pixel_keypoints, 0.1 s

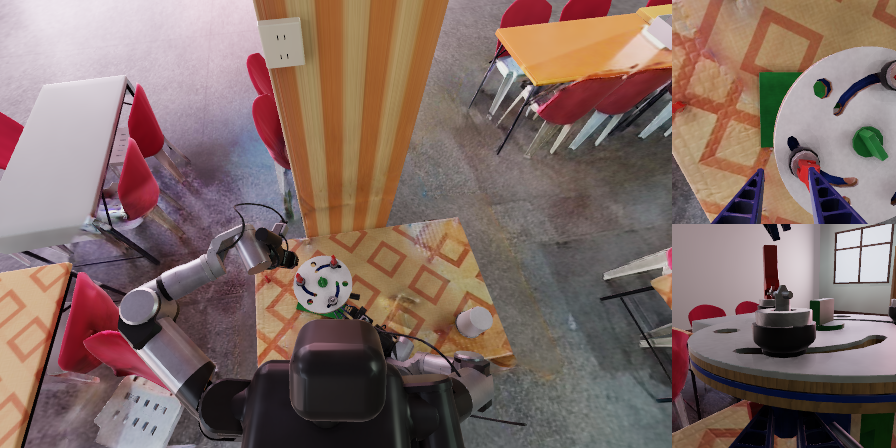R -7 294 1106, -79 -60 15, 60 -71 37, 16. L -158 134 1037, 23 22 95, 96 10 -26, 31. Camera 1314, -2 -48 -88

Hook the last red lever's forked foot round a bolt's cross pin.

R524651500496623503500617497 L436554526456559527442559523
